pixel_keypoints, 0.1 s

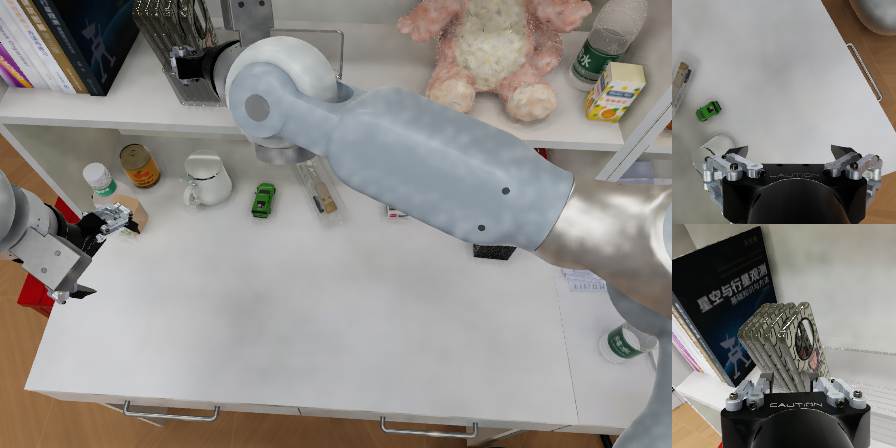R -194 -230 661, -51 -39 77, 86 -24 45, 37. L -317 54 712, 6 24 97, -55 82 -17, 101. Camera 922, 0 -48 -88

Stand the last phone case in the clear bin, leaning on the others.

R393252508332250495375238504 L234531500256610499310503501
